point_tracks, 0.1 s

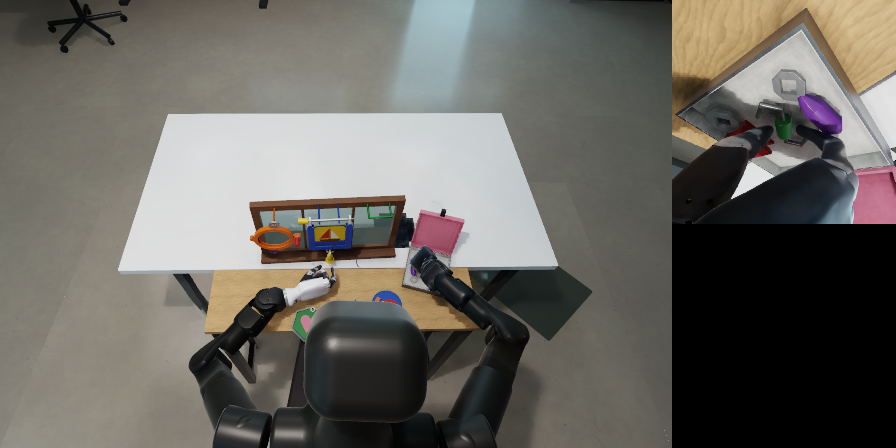R 302 161 1327, 43 40 81, -58 -57 58, 21, tips 1 92 167, 1 135 181, -12 97 120, -32 101 120, -51 103 118. L -34 141 1272, 23 -73 64, 97 20 -12, 30, tips -13 109 156, -14 162 161, 5 116 106, 20 117 104, 41 119 104. Camera 1200, 1 -56 -83
0: (416.5, 260.6, 1.230)
1: (430.3, 276.0, 1.315)
2: (421.6, 268.2, 1.339)
3: (0.001, 0.092, 0.167)
4: (0.001, 0.135, 0.181)
5: (-0.012, 0.097, 0.120)
6: (-0.032, 0.101, 0.120)
7: (-0.051, 0.103, 0.118)
10: (315.7, 299.8, 1.194)
11: (333.1, 269.7, 1.269)
12: (317.9, 266.3, 1.275)
13: (-0.013, 0.109, 0.156)
14: (-0.014, 0.162, 0.161)
15: (0.005, 0.116, 0.106)
16: (0.020, 0.117, 0.104)
17: (0.041, 0.119, 0.104)

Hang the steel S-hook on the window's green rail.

0: (415.5, 261.5, 1.229)
1: (429.3, 276.8, 1.315)
2: (420.6, 268.9, 1.339)
10: (315.6, 299.9, 1.194)
11: (334.0, 269.9, 1.268)
12: (317.1, 266.1, 1.275)
14: (-0.014, 0.161, 0.161)
